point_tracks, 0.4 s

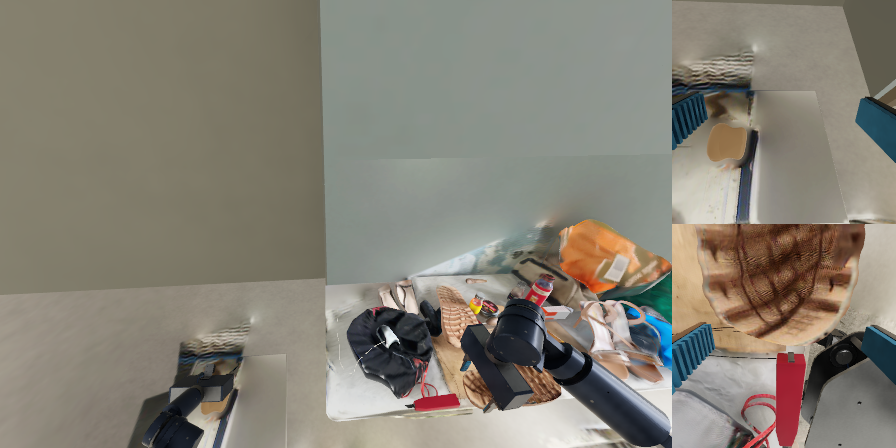R 374 439 614, 0 85 52, 13 52 -85, 92. L -416 535 833, 0 19 98, 100 -3 1, 91. Base. Camera 758, 0 -85 -53
0: (491.1, 363.7, 0.551)
1: (462.9, 365.7, 0.661)
2: (489.7, 412.7, 0.567)
10: (203.1, 387.9, 0.715)
11: (237.2, 370.3, 0.833)
12: (206.6, 371.4, 0.832)
base: (0.000, 0.000, 0.000)

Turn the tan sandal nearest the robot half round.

0: (490.0, 363.4, 0.554)
1: (462.1, 365.3, 0.664)
2: (488.2, 412.1, 0.570)
10: (203.1, 388.0, 0.715)
11: (237.3, 370.4, 0.833)
12: (206.6, 371.5, 0.832)
